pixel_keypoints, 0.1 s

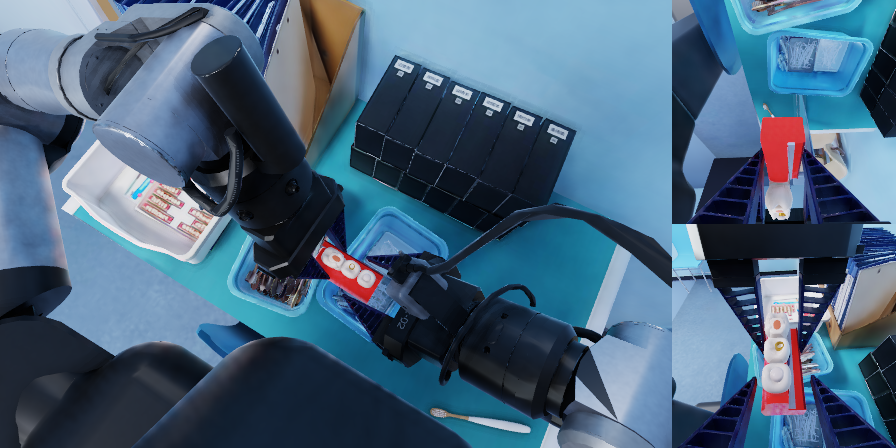R 31 69 508, -73 -29 62, 54 -80 26, 55. L -5 46 511, 32 48 82, 53 -80 27, 38. Camera 867, 0 -32 -95

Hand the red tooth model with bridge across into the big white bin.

R611644500508622499541543501 L457482499500544490491564510
